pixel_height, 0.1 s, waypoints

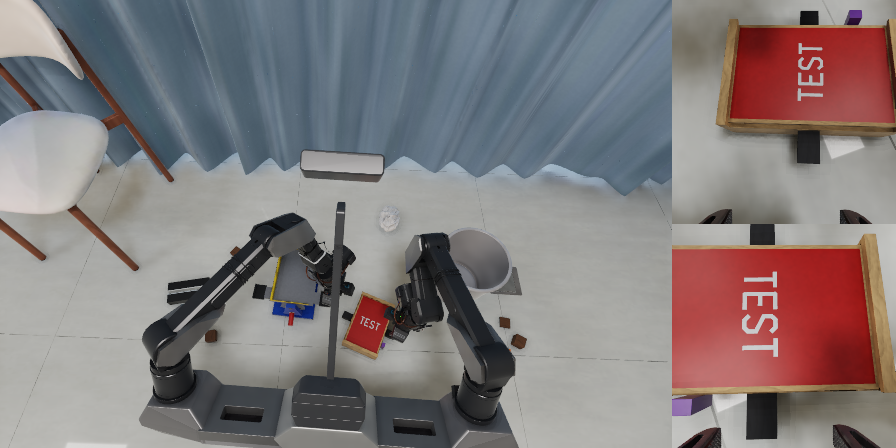R 218 1180 274, -19 98 8, 40 0 92, 56. L 32 1136 362, 24 97 -7, -36 2 -93, 56. Camera 1284, 2 87 49, 100 -2 0

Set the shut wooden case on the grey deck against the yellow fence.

R395326104500500500499 L339298142499501501499
